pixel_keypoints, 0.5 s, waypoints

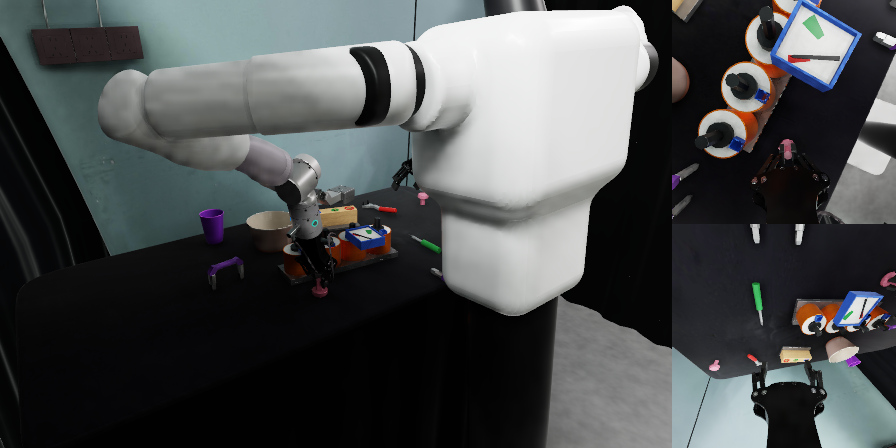R 180 -99 1161, -36 70 62, -81 9 -58, 71. L -33 122 991, 14 79 60, 85 21 -48, 14. Camera 525, -1 -92 -39

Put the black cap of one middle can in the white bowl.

R594385500584441502556443498 L474519499494589495475579503
